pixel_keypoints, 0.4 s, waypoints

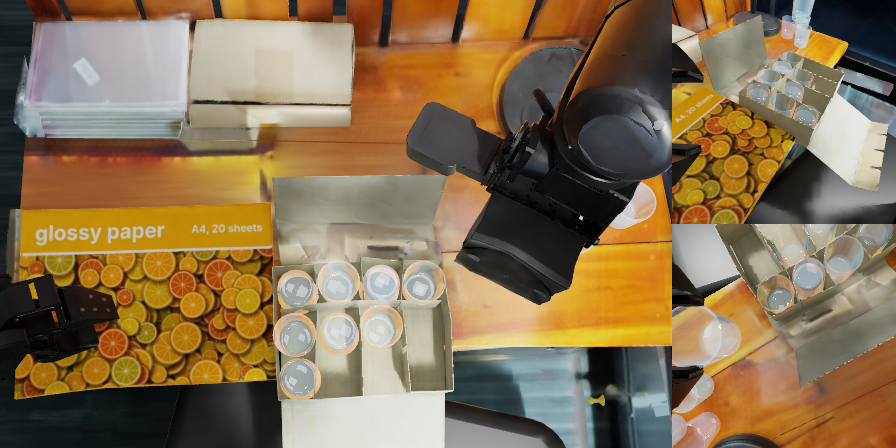R 178 12 822, -1 25 97, 48 -85 22, 43. L -239 97 797, 71 0 71, -58 57 58, 49. Camera 990, 0 -23 -97

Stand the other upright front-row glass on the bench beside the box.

R754405550712488546729426541 L143663500
